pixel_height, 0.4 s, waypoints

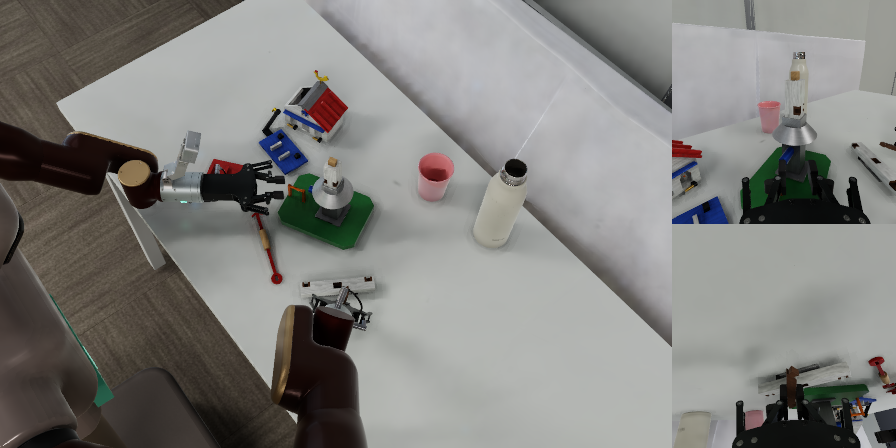R 10 1169 492, 8 84 53, -95 -9 29, 9. L -107 1123 706, 100 0 -2, -2 1 -100, 25. Camera 1218, 0 87 49, 100 0 0

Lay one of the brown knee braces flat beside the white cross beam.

R346315039481524501491 L277187095500500500501
